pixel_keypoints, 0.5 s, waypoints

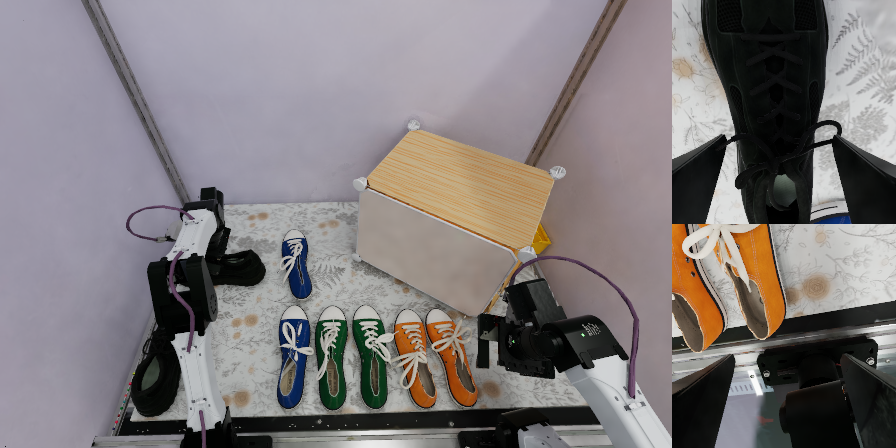R 344 293 705, 2 38 93, 99 15 -8, 86. L -353 102 995, -42 49 76, 6 -83 56, 86. Camera 894, 0 -66 -75

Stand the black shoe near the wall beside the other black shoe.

R692709500635702500690715500 L390530520388535519379585511
